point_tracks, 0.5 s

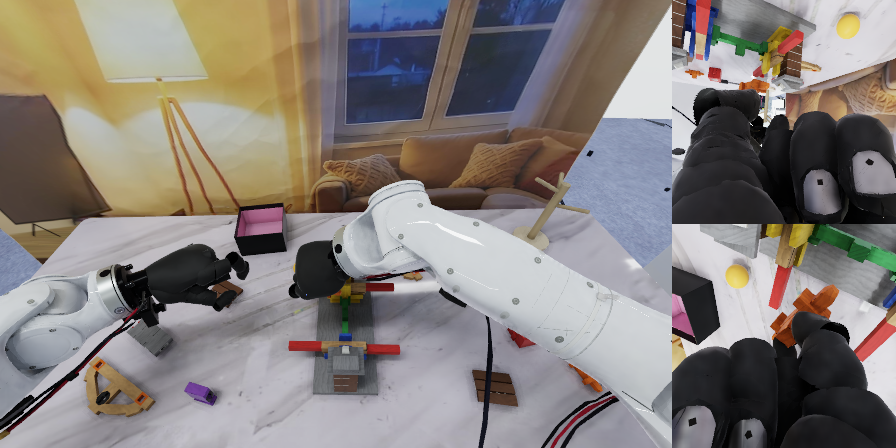R -29 115 545, 13 53 83, 91 26 -31, 10, tips -49 -120 188, -39 -136 194, -50 -116 104, -25 -109 113, -14 -106 107. L -170 106 502, 77 48 42, 35 -87 35, 20, tips -18 123 206, -7 139 204, -23 116 122, -2 109 119, 11 106 112. Camera 619, -2 -72 -69
0: (306.3, 257.5, 0.444)
1: (313.3, 283.0, 0.549)
2: (327.5, 288.2, 0.540)
3: (-0.049, -0.120, 0.188)
4: (-0.039, -0.136, 0.194)
5: (-0.050, -0.116, 0.104)
6: (-0.025, -0.109, 0.113)
7: (-0.014, -0.106, 0.107)
10: (167.0, 254.9, 0.452)
11: (242.8, 274.3, 0.509)
12: (231.9, 296.2, 0.495)
13: (-0.018, 0.123, 0.206)
14: (-0.007, 0.139, 0.204)
15: (-0.023, 0.116, 0.122)
16: (-0.002, 0.109, 0.119)
17: (0.011, 0.106, 0.112)

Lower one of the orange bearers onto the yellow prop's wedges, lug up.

0: (332.8, 245.7, 0.474)
1: (333.3, 272.9, 0.577)
2: (343.3, 274.0, 0.574)
10: (167.1, 255.0, 0.451)
11: (243.2, 273.7, 0.509)
12: (231.7, 296.9, 0.494)
13: (-0.018, 0.124, 0.206)
14: (-0.006, 0.138, 0.204)
17: (0.011, 0.106, 0.111)
